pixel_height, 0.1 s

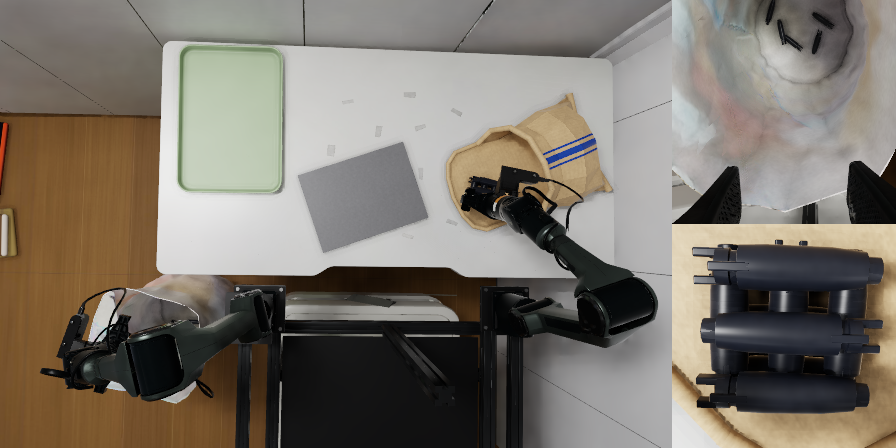R 442 1064 95, 5 98 19, 98 -1 -19, 99. L -432 1036 -251, -10 99 -10, 26 13 96, 43. Camera 1116, 6 100 4, 100 -6 0

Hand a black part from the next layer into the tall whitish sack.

R484202044500502500501 L123348080500500500501
